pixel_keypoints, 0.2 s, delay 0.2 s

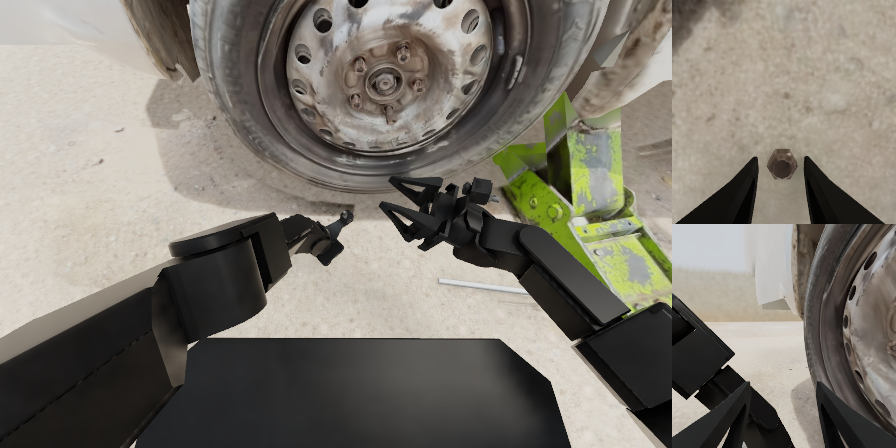R 88 -47 470, -90 -44 -6, 37 -81 46, 49. L -12 70 823, 29 26 92, 64 66 -39, 35. Base. Camera 761, 0 -50 -87

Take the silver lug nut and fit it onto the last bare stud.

R609502518537490508545436515 L483523498500542505494532492 B500500500
